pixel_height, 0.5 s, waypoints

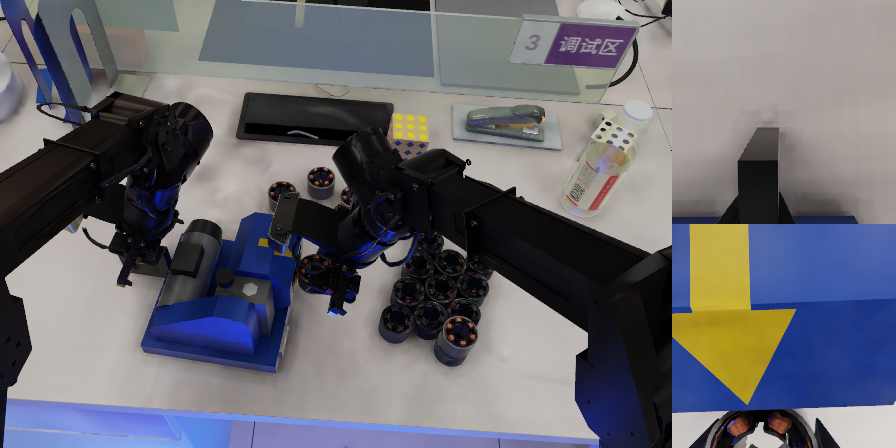R 4 643 377, -46 88 7, 18 2 98, 43. L -228 655 411, -32 95 5, 15 0 99, 14. Camera 715, 3 82 58, 100 -4 0

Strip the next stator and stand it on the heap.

R347281070500497501484 L153257056498503494486
